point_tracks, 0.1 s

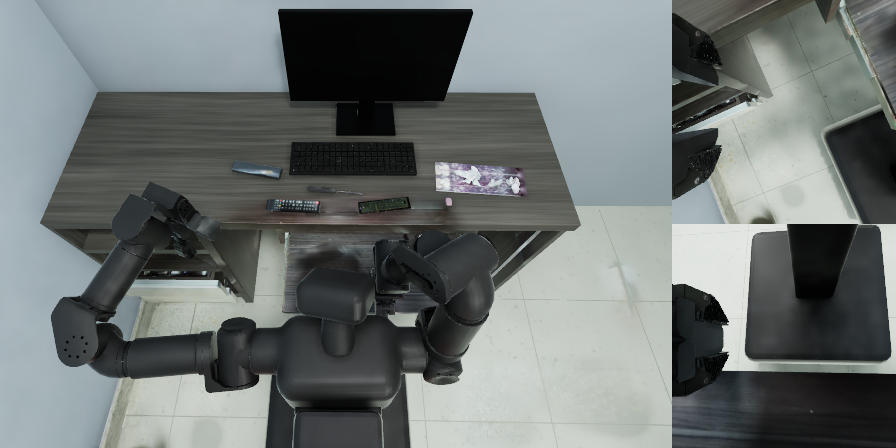R 136 297 1135, 1 64 77, 0 -77 64, 0. L -401 59 1091, 0 48 88, -43 79 -43, 45. Camera 1159, 0 -48 -88
0: (384.0, 302.5, 1.042)
1: (380.6, 324.2, 1.128)
2: (380.1, 318.1, 1.141)
10: (184.8, 224.4, 0.985)
11: (193.0, 253.1, 1.077)
12: (205.8, 235.1, 1.105)

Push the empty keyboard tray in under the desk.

0: (383.3, 306.7, 1.061)
1: (379.8, 328.3, 1.145)
2: (379.4, 322.3, 1.158)
10: (184.8, 224.4, 0.985)
11: (192.9, 253.2, 1.076)
12: (205.9, 235.0, 1.105)
